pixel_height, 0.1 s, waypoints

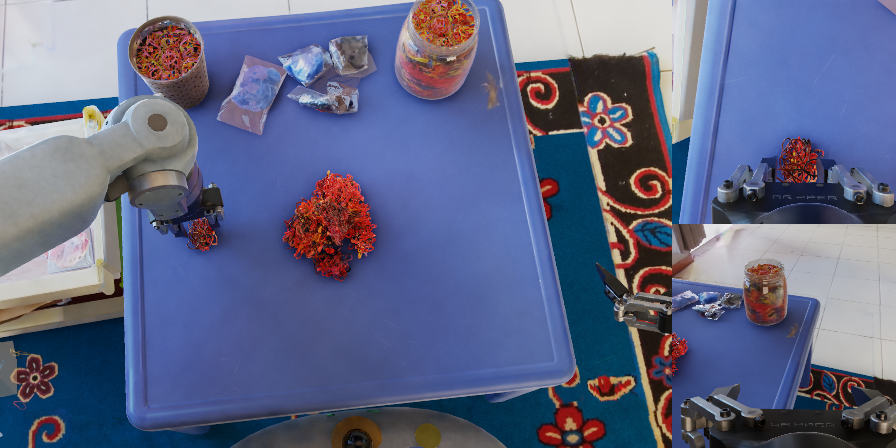R 338 804 222, -30 58 76, 93 1 36, 104. L -188 979 295, -1 100 0, 97 1 26, 37. Camera 994, 0 96 30, 100 0 0

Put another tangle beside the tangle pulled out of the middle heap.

L197227031500500500499
